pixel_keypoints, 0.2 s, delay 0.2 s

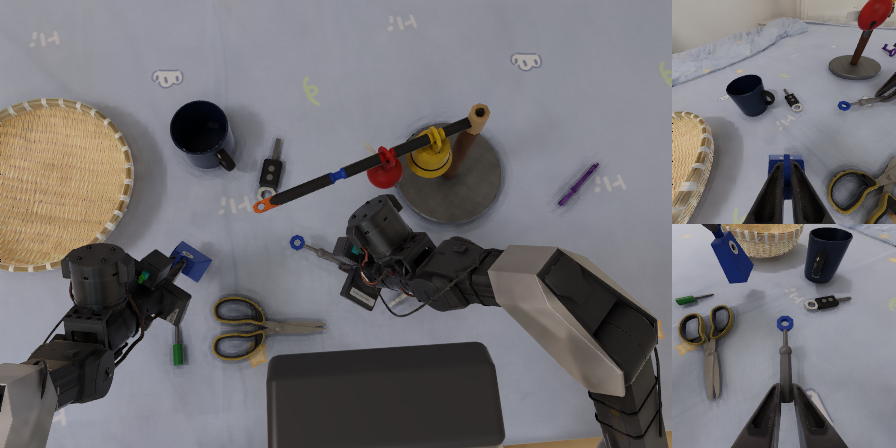R 17 59 953, -45 1 89, 40 -89 21, 11. L -223 57 893, 27 -39 88, 84 54 -2, 5. Camera 1002, 0 -23 -97

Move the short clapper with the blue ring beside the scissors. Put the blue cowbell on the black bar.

R533577530492578528498561526 L303616508360562506348548506
